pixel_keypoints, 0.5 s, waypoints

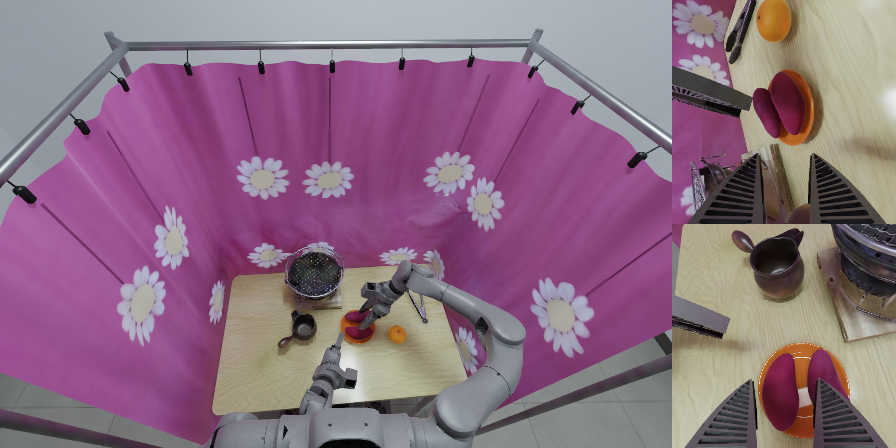R 108 391 1233, -45 67 60, 6 -64 77, 66. L 15 463 1176, 21 -18 96, -24 94 23, 52. Camera 1307, 2 -66 -75

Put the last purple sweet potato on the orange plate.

R540610489524648488525616495 L497704500502689501506662499
